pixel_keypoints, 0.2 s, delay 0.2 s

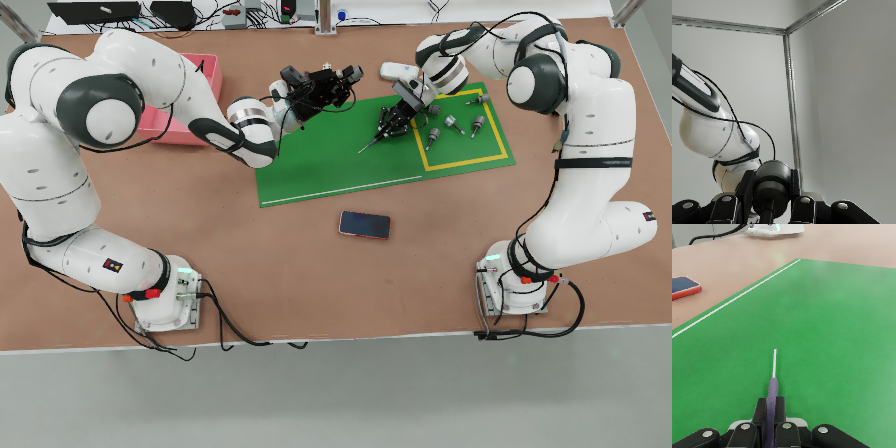R 152 -309 1155, -71 67 23, -62 -74 24, 10. L 39 -368 807, 83 -33 -45, -52 -15 -84, 30. Camera 1018, 1 -31 -95

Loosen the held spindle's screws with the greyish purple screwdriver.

R568332499544373500541368498 L477315500514275515517281485
